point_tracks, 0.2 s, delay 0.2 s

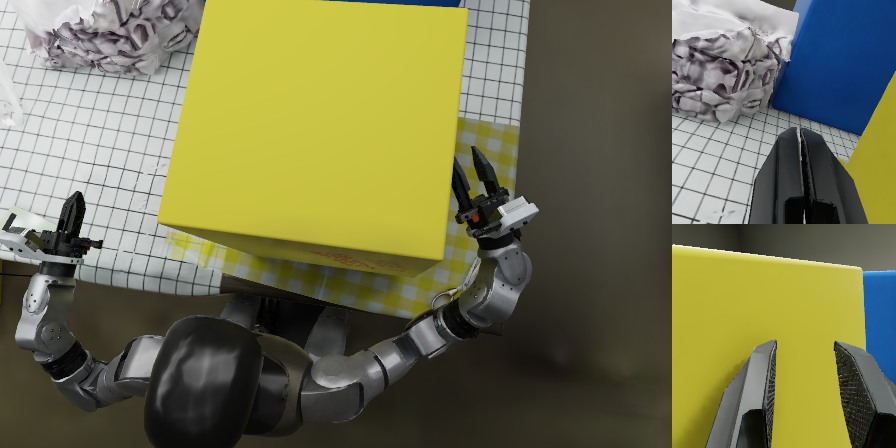R 180 -91 562, -38 -91 -15, 91 -40 12, 27. L -436 -44 674, 15 -97 17, 93 8 -36, 0. Camera 939, 1 -17 -99
0: (492.7, 236.8, 0.579)
1: (449.8, 165.4, 0.559)
2: (479.4, 152.5, 0.564)
10: (56.5, 268.6, 0.654)
11: (79.9, 197.9, 0.670)
12: (71.6, 197.2, 0.678)

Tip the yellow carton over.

0: (459.7, 224.8, 0.533)
1: (398.8, 155.7, 0.518)
2: (430.5, 136.4, 0.523)
10: (56.6, 268.6, 0.654)
11: (79.9, 197.9, 0.670)
12: (71.6, 197.2, 0.678)
